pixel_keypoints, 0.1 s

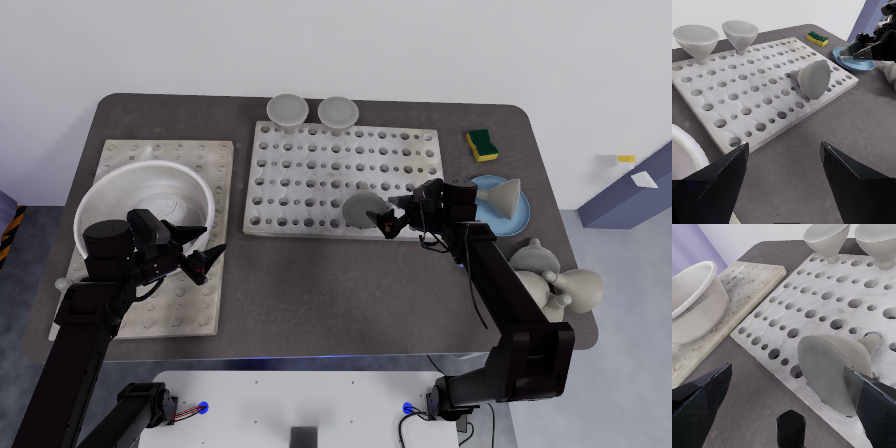R 105 -38 856, -79 -24 57, 62 -38 69, 90. L -243 31 729, 63 -32 70, 74 53 -42, 60. Camera 925, 7 -44 -90

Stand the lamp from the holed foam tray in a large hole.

R601493515538494509563462512 L326563505398545500372506500
